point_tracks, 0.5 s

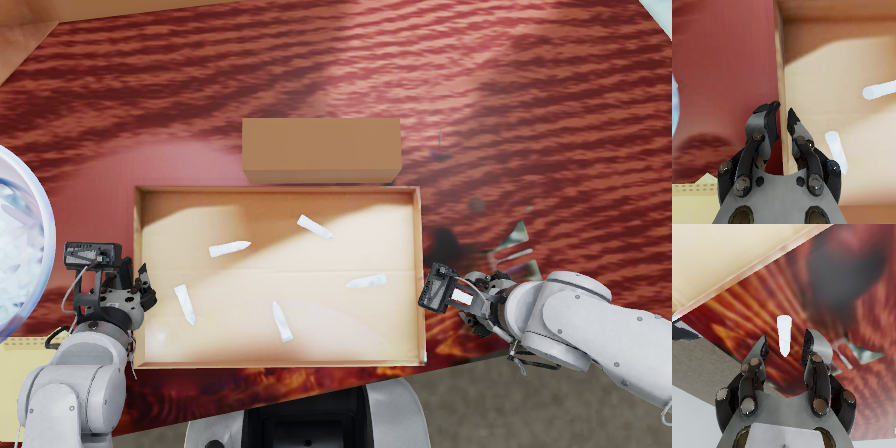R 224 125 837, -21 5 98, 38 -91 13, 47. L -318 76 810, -3 -54 84, 100 2 5, 9. Camera 850, 5 -12 -99
0: (510.9, 307.9, 0.720)
1: (463.9, 318.8, 0.833)
2: (478.1, 280.8, 0.841)
10: (111.6, 324.5, 0.710)
11: (146.5, 271.5, 0.811)
12: (128.1, 271.3, 0.810)

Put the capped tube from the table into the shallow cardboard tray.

0: (510.0, 308.2, 0.723)
1: (468.3, 305.7, 0.839)
2: (472.5, 294.4, 0.841)
10: (111.6, 324.3, 0.709)
11: (143.6, 271.4, 0.811)
12: (131.0, 271.2, 0.810)
